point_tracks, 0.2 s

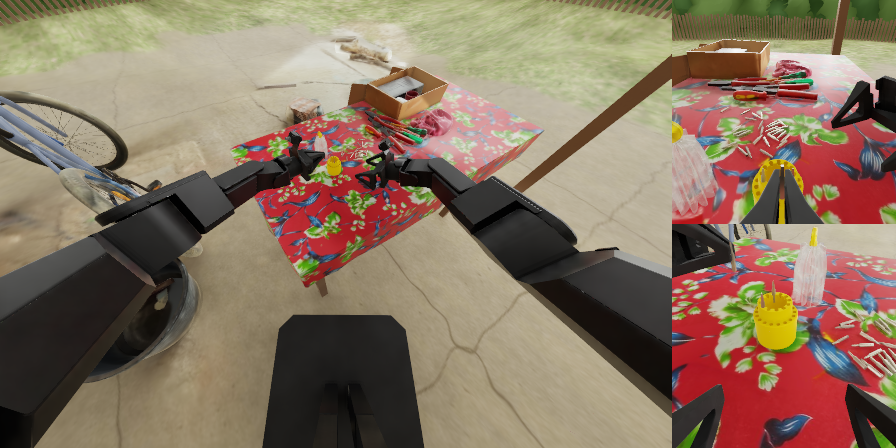R 97 -191 652, -81 -23 54, 51 -74 44, 82. L -48 -227 621, 79 -48 38, 60 68 -41, 3. Base. Camera 521, 0 -51 -86
0: (398.1, 171.5, 0.586)
1: (357.2, 178.2, 0.629)
2: (370.2, 160.1, 0.674)
10: (289.2, 168.6, 0.576)
11: (323.5, 157.3, 0.616)
12: (319.5, 153.6, 0.626)
base: (0.000, 0.000, 0.000)

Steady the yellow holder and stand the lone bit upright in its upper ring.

0: (398.1, 171.5, 0.586)
1: (357.2, 178.1, 0.629)
2: (370.1, 160.0, 0.674)
10: (290.8, 170.0, 0.583)
11: (324.3, 158.4, 0.624)
12: (320.9, 155.2, 0.632)
